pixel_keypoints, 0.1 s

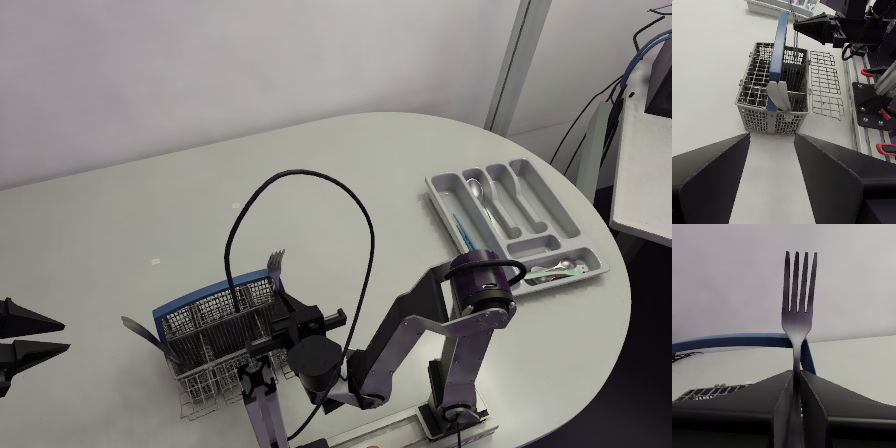R -96 120 807, -45 -63 63, 89 -23 40, 6. L -395 162 684, 62 17 77, 53 63 -57, 39. Camera 867, 0 -66 -75

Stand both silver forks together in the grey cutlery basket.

R476699516440618517451613513 L131671500228696498220644502
